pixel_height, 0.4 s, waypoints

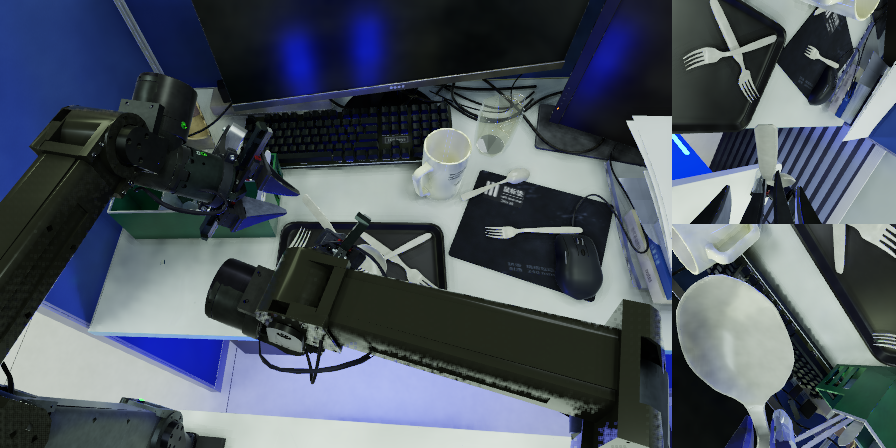R -41 513 264, 19 59 79, -60 71 -38, 8. L -109 473 307, 72 69 11, 61 -70 38, 31. Camera 723, -8 87 49, 100 9 0

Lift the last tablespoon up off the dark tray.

R340242210500500500492 L314211219504505503501
